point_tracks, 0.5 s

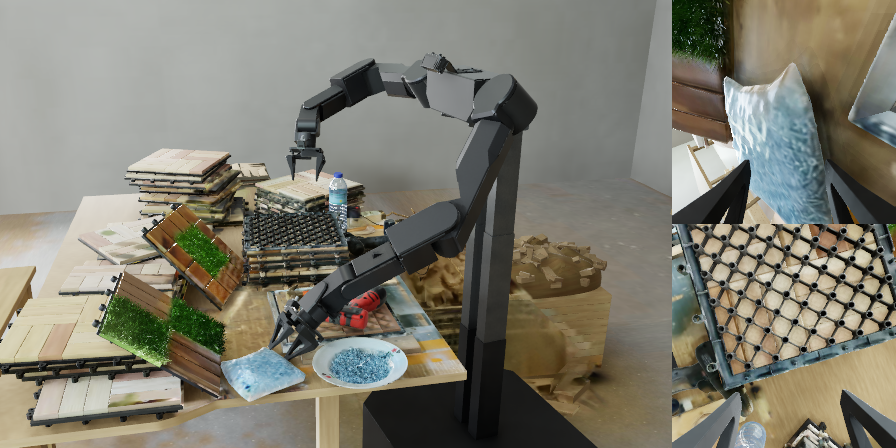R -99 -149 2245, -6 100 -8, -99 -4 13, 72. L -130 295 1644, -67 74 -5, 62 60 51, 52. Camera 878, 0 -94 -34
0: (307.2, 139.9, 2.254)
1: (319.2, 177.6, 2.239)
2: (290.8, 176.6, 2.251)
10: (315.1, 312.3, 1.650)
11: (290.4, 358.3, 1.663)
12: (270.1, 342.7, 1.626)

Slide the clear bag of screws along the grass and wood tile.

0: (307.2, 139.9, 2.254)
1: (319.3, 177.7, 2.239)
2: (290.7, 176.6, 2.251)
10: (311.4, 312.5, 1.645)
11: (286.5, 358.6, 1.657)
12: (266.0, 342.8, 1.620)
